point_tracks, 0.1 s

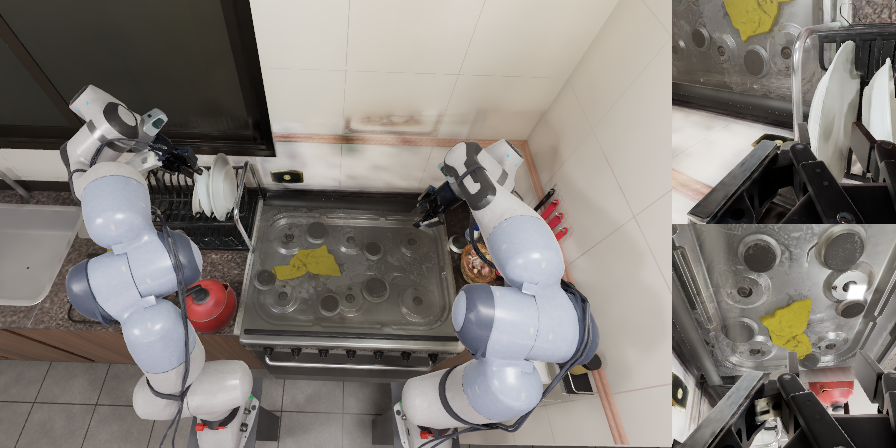R 251 -16 1109, -56 50 66, 0 80 -60, 48. L -437 -158 1093, 48 42 77, -88 20 44, 38. Camera 1251, 3 -53 -85
0: (445.3, 197.8, 1.030)
1: (414.6, 210.4, 1.130)
2: (417.6, 227.6, 1.088)
10: (161.2, 150.3, 1.001)
11: (188.1, 175.3, 1.106)
12: (201.3, 170.4, 1.081)

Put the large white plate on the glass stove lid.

0: (445.3, 197.7, 1.030)
1: (414.5, 210.4, 1.130)
2: (417.5, 227.6, 1.088)
10: (165.5, 137.8, 1.031)
11: (192.5, 163.4, 1.134)
12: (204.9, 157.5, 1.108)
